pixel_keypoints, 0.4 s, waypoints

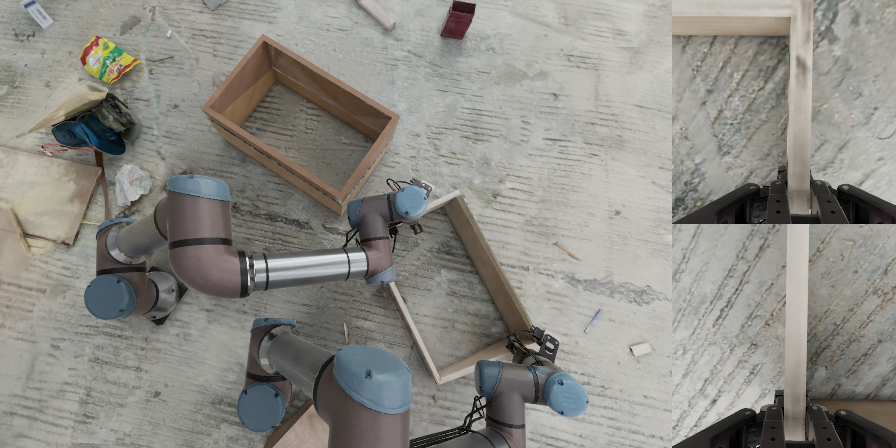R 526 372 902, 23 10 97, -41 -89 19, 18. L 243 -24 1008, 23 9 97, -41 -89 18, 18. Camera 1038, 0 -19 -98

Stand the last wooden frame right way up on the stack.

R693708489679692492676682488 L573480490571484490574492493
